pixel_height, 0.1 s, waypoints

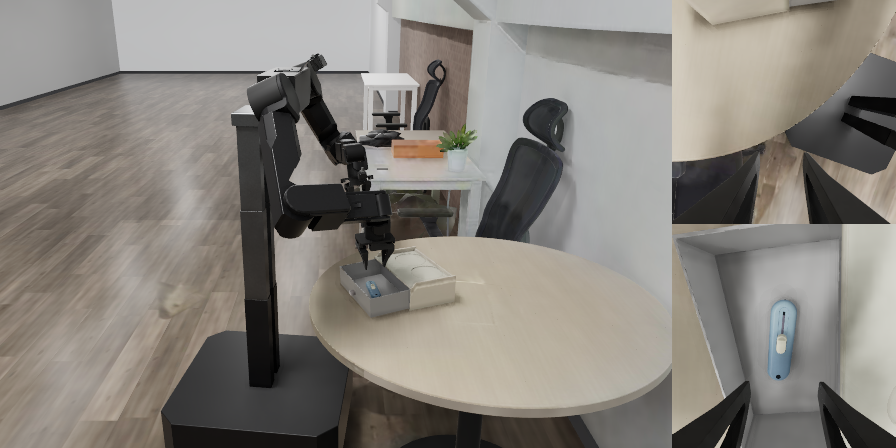R 112 697 1569, 2 100 10, 97 -5 23, 51. L 80 619 1894, 12 95 -30, -98 7 -19, 34. Base. Camera 799, 0 34 94, 100 0 0

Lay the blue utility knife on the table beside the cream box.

R376269084503498502501 L360203180500500499499 B500500500
